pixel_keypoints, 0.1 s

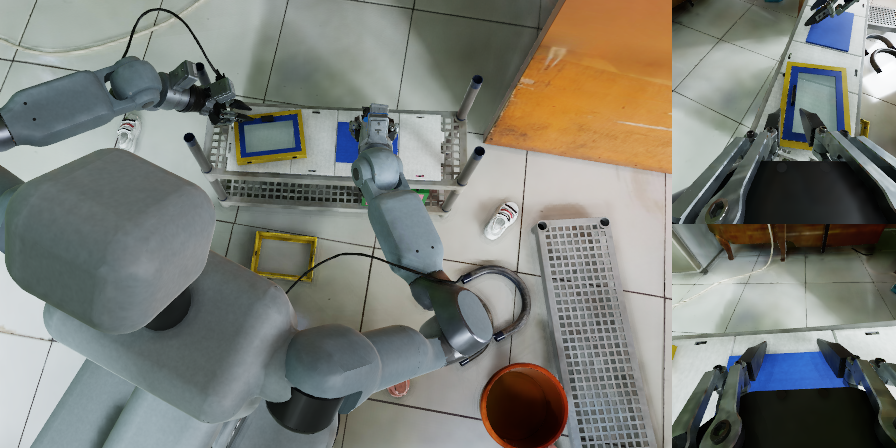R 93 -262 1391, 4 -52 85, 100 6 -1, 72. L -208 -264 1341, 65 5 76, 26 92 -29, 26. Camera 1521, 0 -29 -96

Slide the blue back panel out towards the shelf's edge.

R538372502520342502554345502 L373320500416347501412326499
